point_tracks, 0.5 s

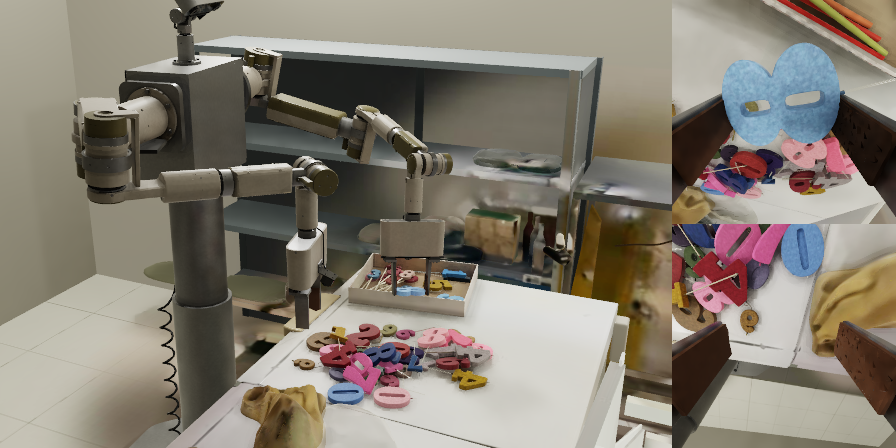R -55 178 1598, 0 93 36, -24 35 -91, 77. L 178 156 1900, -2 99 14, 99 0 12, 71. Camera 882, 0 -94 -34
0: (307.6, 257.6, 1.555)
1: (315.1, 302.1, 1.641)
2: (301.8, 323.7, 1.554)
10: (412.1, 239.8, 1.883)
11: (429.0, 289.3, 1.905)
12: (391.7, 289.5, 1.895)

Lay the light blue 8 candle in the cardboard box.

0: (351.3, 265.0, 1.603)
1: (355.5, 307.6, 1.690)
2: (350.0, 329.2, 1.601)
10: (428.6, 226.2, 1.985)
11: (442.0, 271.7, 2.020)
12: (410.5, 269.8, 2.029)
